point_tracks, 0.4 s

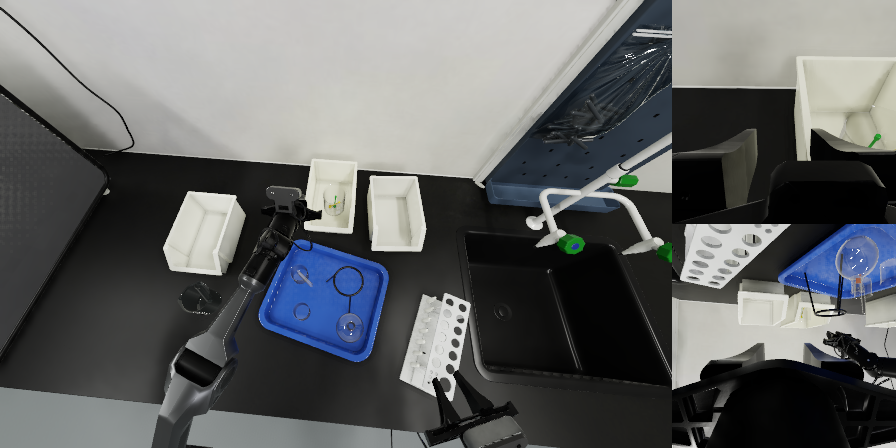R 216 304 473, -23 -60 76, -97 22 -12, 39. L -120 -76 725, 9 -61 79, 100 8 -5, 37. Camera 776, 1 -45 -89
0: (493.6, 467.3, 0.382)
1: (462.3, 378.0, 0.477)
2: (434.3, 387.2, 0.470)
10: (284.6, 223.2, 0.631)
11: (304.7, 199.0, 0.724)
12: (285.4, 197.6, 0.727)

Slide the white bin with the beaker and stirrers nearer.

0: (493.6, 467.2, 0.382)
1: (462.5, 377.9, 0.477)
2: (434.2, 387.1, 0.470)
10: (292.0, 228.9, 0.636)
11: (311.2, 204.5, 0.729)
12: (291.7, 203.0, 0.732)
